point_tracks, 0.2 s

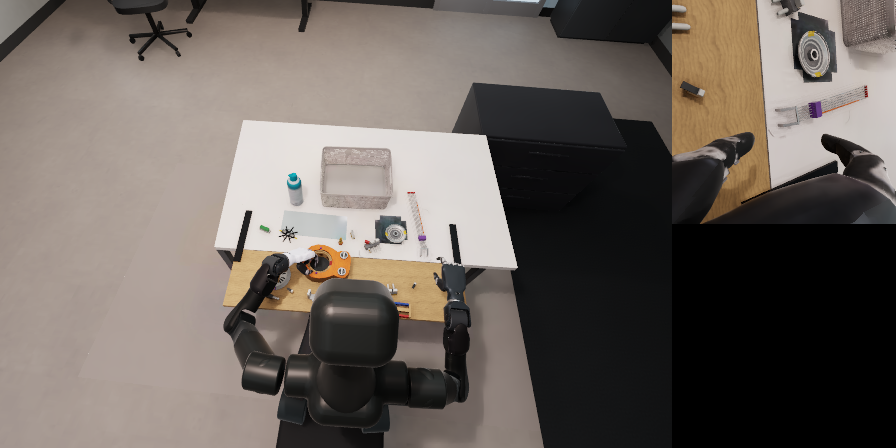R 373 160 1207, -28 -18 94, 13 -98 -15, 48, tips -17 87 169, -16 156 178, -33 104 137, -39 104 115, -53 104 115. L -91 181 1316, 54 76 37, 58 -65 49, 20, tips 42 111 147, 41 159 145, 50 116 106, 63 116 91, 86 113 82. Camera 1286, 2 -52 -86
0: (456.8, 278.0, 1.094)
1: (434.7, 275.9, 1.212)
2: (438.0, 258.3, 1.202)
3: (-0.017, 0.087, 0.169)
4: (-0.016, 0.156, 0.178)
5: (-0.033, 0.104, 0.137)
6: (-0.039, 0.104, 0.115)
7: (-0.053, 0.104, 0.115)
10: (296.3, 247.0, 1.271)
11: (316.6, 265.2, 1.326)
12: (310.5, 272.3, 1.306)
13: (0.042, 0.111, 0.147)
14: (0.041, 0.159, 0.145)
15: (0.050, 0.116, 0.106)
16: (0.063, 0.116, 0.091)
17: (0.086, 0.113, 0.082)

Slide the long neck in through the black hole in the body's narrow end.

0: (456.8, 278.0, 1.094)
1: (434.7, 276.2, 1.212)
2: (438.1, 257.9, 1.202)
4: (-0.016, 0.155, 0.178)
10: (296.0, 246.5, 1.270)
11: (316.8, 264.1, 1.326)
12: (309.8, 272.3, 1.303)
